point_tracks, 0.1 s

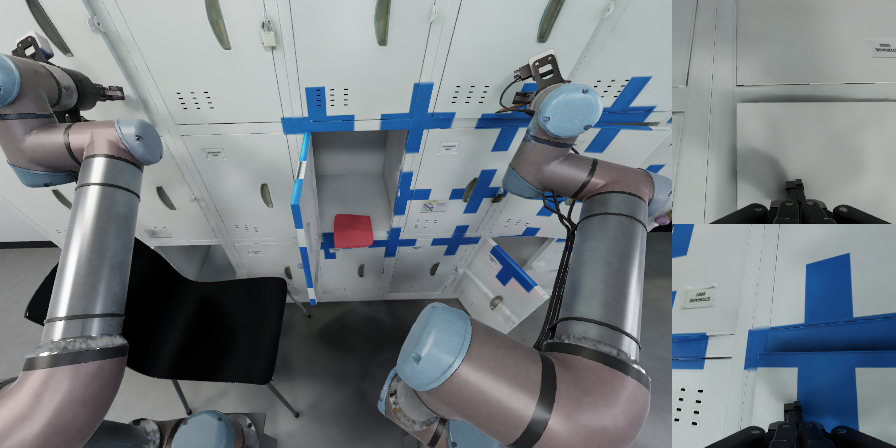R 506 -312 659, 45 -45 78, -89 -27 36, 0. L -539 -311 641, -17 -38 91, -98 3 -17, 0. Camera 982, -2 -68 -73
0: (549.2, 102.3, 0.566)
1: (545.6, 98.1, 0.656)
2: (536.1, 97.4, 0.663)
10: (75.1, 90.3, 0.532)
11: (106.4, 94.1, 0.639)
12: (115.9, 94.6, 0.643)

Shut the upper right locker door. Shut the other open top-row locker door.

0: (547.8, 102.8, 0.572)
1: (544.4, 98.1, 0.661)
2: (534.8, 97.4, 0.668)
10: (77.2, 89.5, 0.536)
11: (108.0, 93.3, 0.643)
12: (117.5, 93.7, 0.647)
